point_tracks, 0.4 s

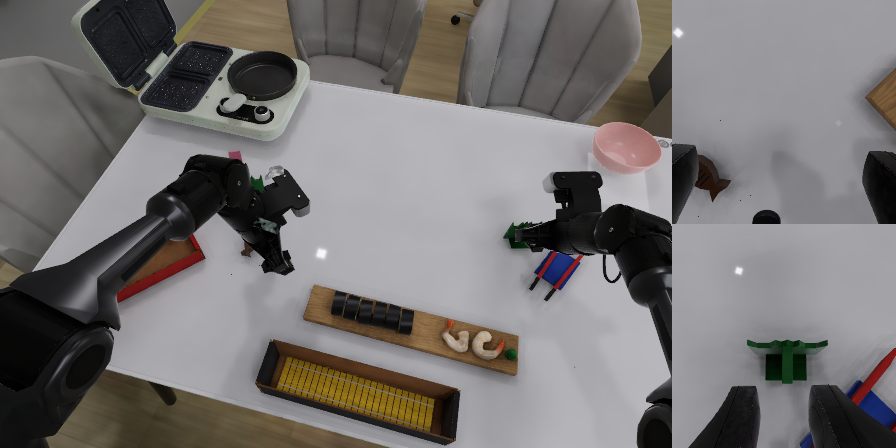R 351 16 722, -2 1 100, 100 -3 2, 24. L -104 31 703, 22 42 88, 46 75 -47, 82. Camera 695, 0 -55 -83
0: (581.9, 234.4, 0.602)
1: (526.9, 233.7, 0.722)
2: (551.9, 232.8, 0.723)
10: (244.5, 210.6, 0.597)
11: (286.1, 266.8, 0.679)
12: (262.5, 219.8, 0.727)

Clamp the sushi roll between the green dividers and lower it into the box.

0: (581.9, 234.4, 0.602)
1: (526.8, 233.7, 0.722)
2: (551.9, 232.8, 0.723)
10: (236.7, 193.1, 0.620)
11: (282.1, 231.4, 0.724)
12: (235.9, 201.2, 0.747)
